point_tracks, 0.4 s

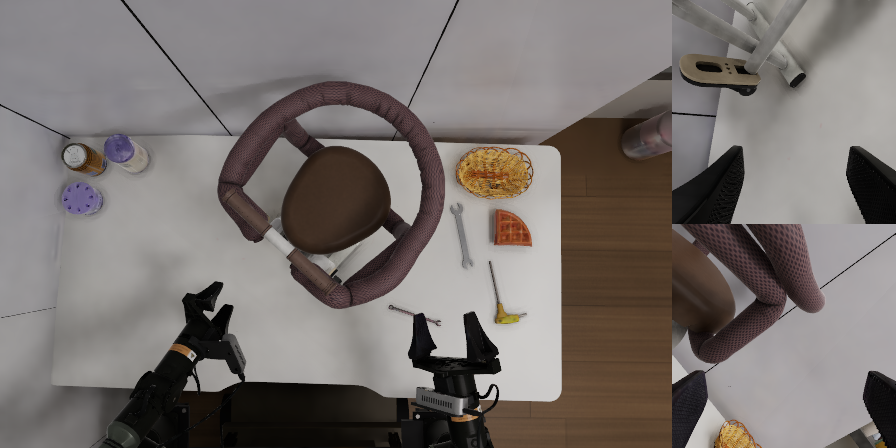R 176 158 810, -20 -98 5, 60 -16 -78, 100. L -233 153 1014, 34 -64 69, 17 76 63, 63. Camera 1171, 0 -8 -100
0: (459.1, 393.8, 0.804)
1: (416.9, 321.1, 0.857)
2: (473.5, 320.4, 0.763)
10: (190.3, 346.2, 0.931)
11: (228.3, 311.8, 1.040)
12: (215.6, 284.8, 0.988)

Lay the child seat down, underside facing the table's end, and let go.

0: (438.7, 370.8, 0.810)
1: (404.6, 295.7, 0.855)
2: (447.4, 305.0, 0.746)
10: (221.8, 323.3, 0.965)
11: (251.1, 287.3, 1.072)
12: (250.3, 265.5, 1.009)
